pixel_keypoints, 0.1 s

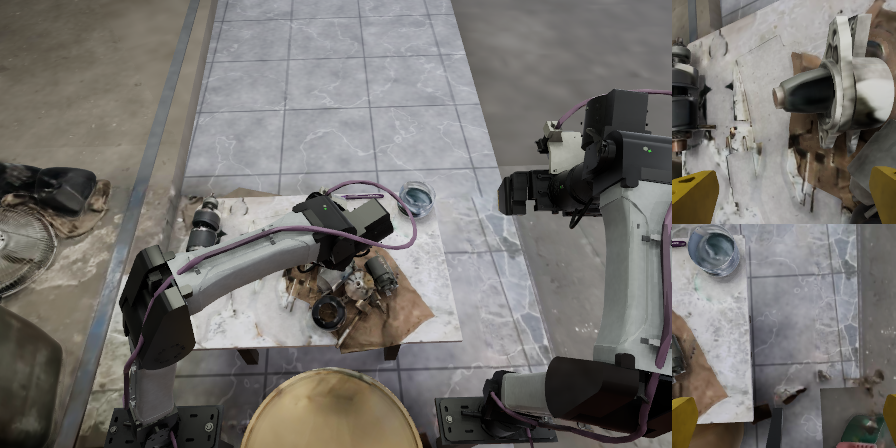R 337 -37 666, 2 11 99, 100 -1 -2, 94. L -51 38 793, -28 -3 96, 92 27 28, 76. Camera 846, -2 -57 -82

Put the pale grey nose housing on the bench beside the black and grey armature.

L509542519508539515467520510
